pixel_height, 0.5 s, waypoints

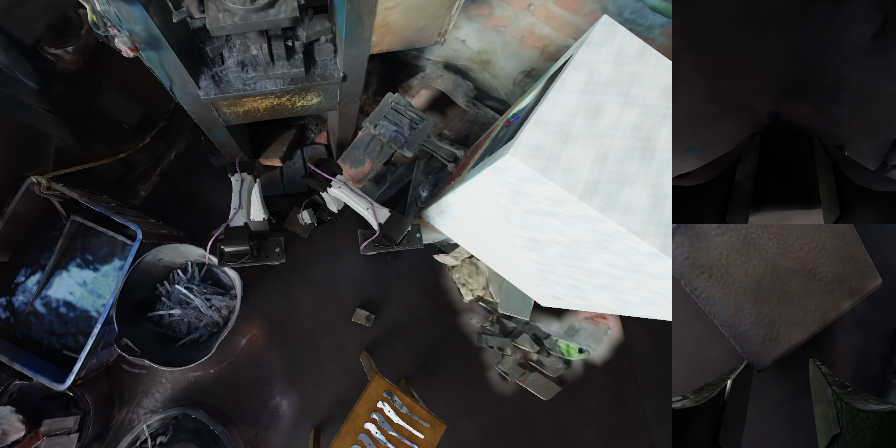R -54 1241 267, -64 76 -11, -39 -20 90, 46. L -217 1287 254, 1 96 27, -4 -27 96, 44. Camera 1323, 4 98 18, 100 -4 0

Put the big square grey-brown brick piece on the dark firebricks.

R312218074499500498499 L287222028497499494501
